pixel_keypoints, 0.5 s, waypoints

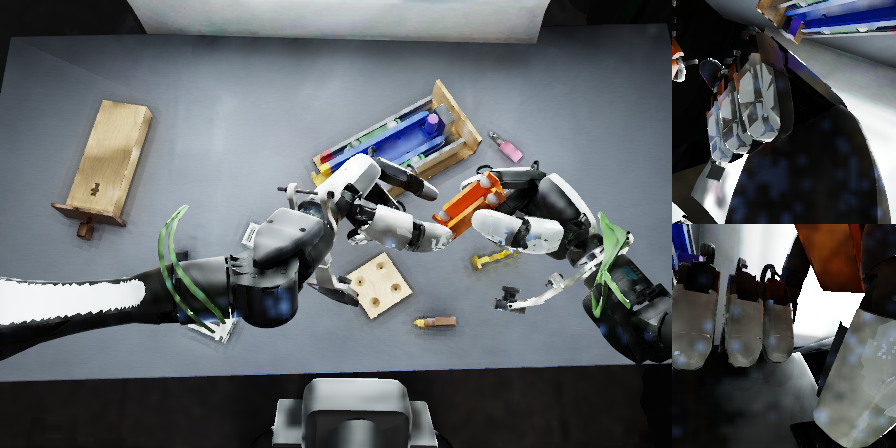R 167 -25 661, -76 -46 -45, 6 65 -76, 38, tips 38 104 70, 40 41 77, 25 72 4, 39 72 -9, 55 69 -26. L 115 -9 671, 99 -15 -8, -4 -66 75, 63, tips 26 -113 72, 31 -28 75, 17 -69 6, 32 -69 -7, 46 -70 -20. Camera 867, -2 -29 -96

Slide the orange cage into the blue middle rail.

R701535500639460478643475522t500500500i500500500 L506517505598465504609527508t500500500i500500500
